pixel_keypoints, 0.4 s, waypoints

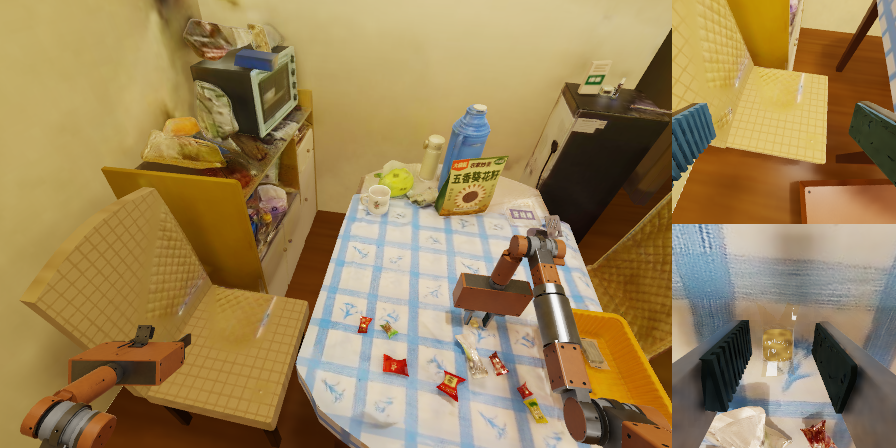R 378 259 864, -1 74 67, 99 12 -12, 40. L -378 257 705, 1 2 100, 100 1 -1, 88. Base. Camera 791, 0 -74 -67

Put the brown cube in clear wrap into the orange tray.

R654607501633643500645647503 L294706501354673501306673501 B500500500
